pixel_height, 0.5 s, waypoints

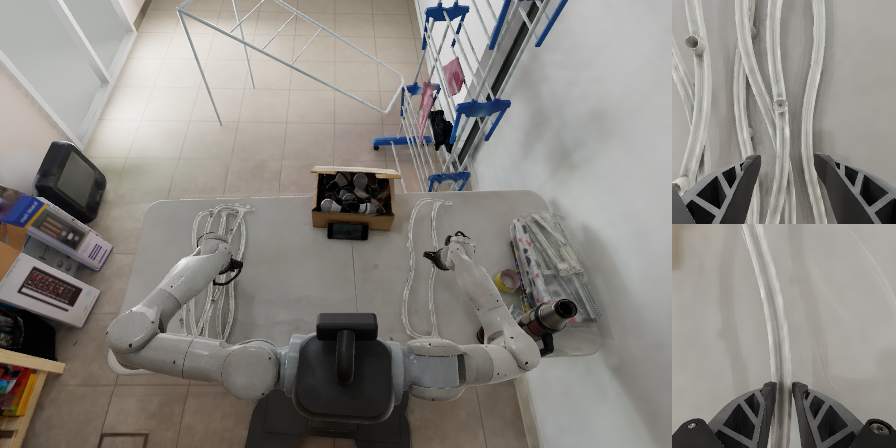R 410 1246 547, -1 95 32, 97 9 -23, 14. L -383 1205 499, -15 97 20, 99 16 -3, 40. Camera 1333, 2 87 50, 100 -2 0

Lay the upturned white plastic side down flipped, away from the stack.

R435261062492501491486 L222270123498498502501
